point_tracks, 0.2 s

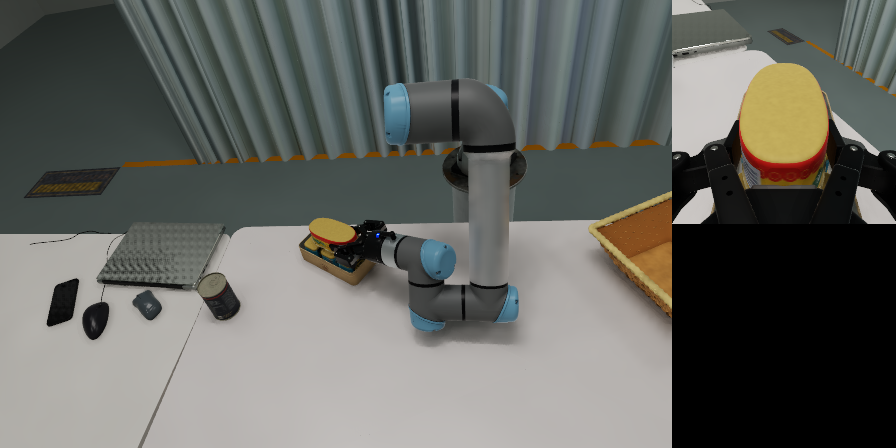R 12 35 1198, -67 -13 74, 62 -64 45, 67. Camera 954, -20 -69 -70
0: (376.1, 246.1, 1.110)
1: (330.0, 249.8, 1.179)
2: (351.6, 227.0, 1.218)

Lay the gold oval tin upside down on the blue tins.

0: (376.0, 244.3, 1.103)
1: (326.8, 251.0, 1.167)
2: (354.0, 222.1, 1.216)
